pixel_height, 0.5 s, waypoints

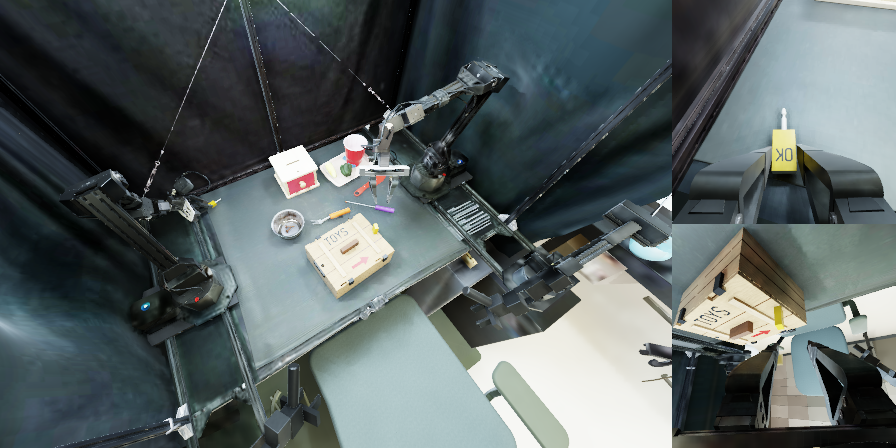R 145 653 490, 0 80 -60, 100 -1 -1, 31. L -514 820 596, 53 65 55, 71 2 -70, 19. Camera 837, 0 85 52, 100 0 0

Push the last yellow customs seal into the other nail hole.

R382201184500500500502 L208200062492495500481
